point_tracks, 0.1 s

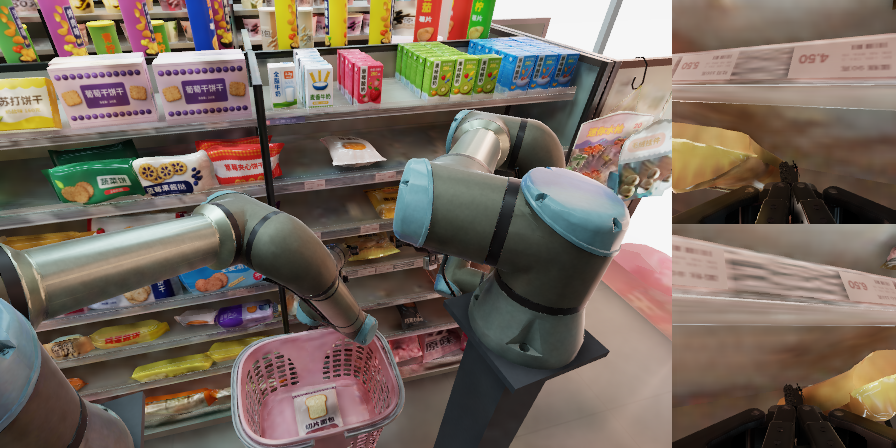R 194 51 1305, -61 -1 79, -79 16 -60, 0. L 26 76 1268, 21 -14 97, -97 9 23, 0. Camera 343, 0 -81 -59
0: (420.9, 240.7, 1.209)
1: (395.2, 238.4, 1.310)
2: (391.1, 239.5, 1.299)
10: (336.0, 254.8, 1.152)
11: (340.8, 247.2, 1.270)
12: (346.7, 246.7, 1.265)

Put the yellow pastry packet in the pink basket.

0: (422.3, 245.2, 1.181)
1: (396.0, 242.5, 1.283)
2: (391.8, 243.7, 1.271)
10: (335.3, 259.8, 1.123)
11: (340.2, 251.4, 1.242)
12: (346.3, 251.0, 1.237)
